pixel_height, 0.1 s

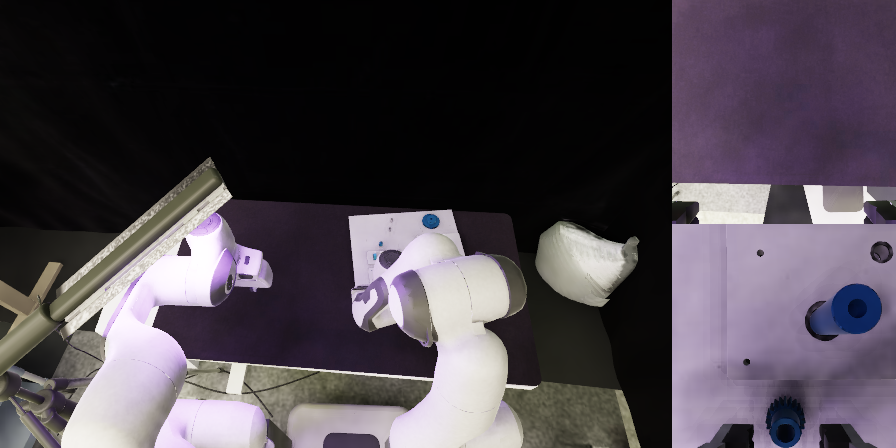R 120 1180 499, 0 100 0, 100 0 6, 33. L -277 911 435, -1 100 0, 100 1 -7, 78. Camera 1215, -2 83 56, 100 3 0

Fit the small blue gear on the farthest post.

R383303030500500500501
